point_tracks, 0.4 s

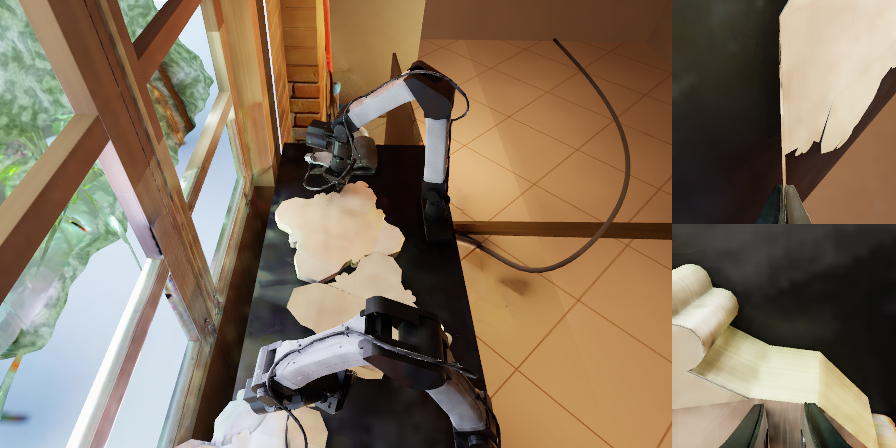R 7 -109 1331, -7 66 74, 39 -67 63, 18. L 30 309 899, 54 13 83, 26 -97 -1, 2. Camera 936, 0 -69 -72
0: (341.5, 157.3, 1.242)
1: (335.8, 191.9, 1.319)
2: (340.6, 184.2, 1.343)
10: (316.9, 384.6, 0.800)
11: (352.0, 369.6, 0.899)
12: (349.3, 379.7, 0.900)

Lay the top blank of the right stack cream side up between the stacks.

0: (342.1, 161.4, 1.251)
1: (335.9, 195.2, 1.329)
2: (340.6, 187.7, 1.353)
10: (319.9, 390.0, 0.804)
11: (362.5, 377.0, 0.890)
12: (360.5, 386.6, 0.891)
